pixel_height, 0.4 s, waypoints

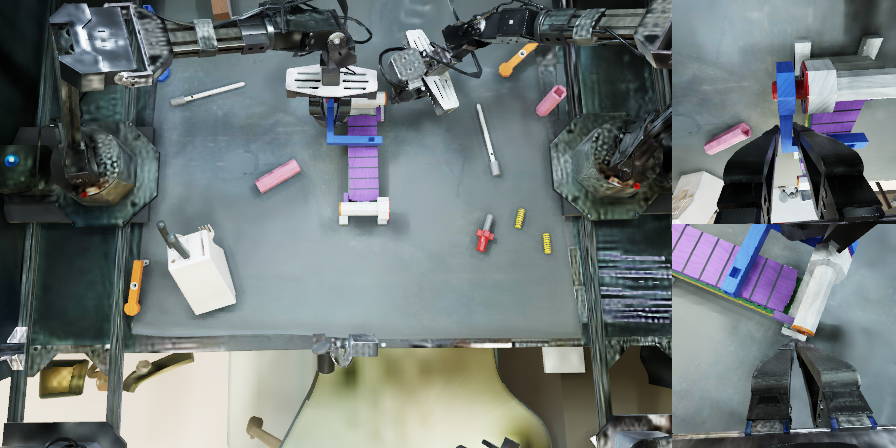R 101 976 416, -59 78 -20, -41 -7 91, 0. L -19 967 368, 0 97 -25, 100 0 -2, 12. Camera 1039, -1 98 18, 100 1 0

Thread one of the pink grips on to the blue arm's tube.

R395099063 L336122072500500500488
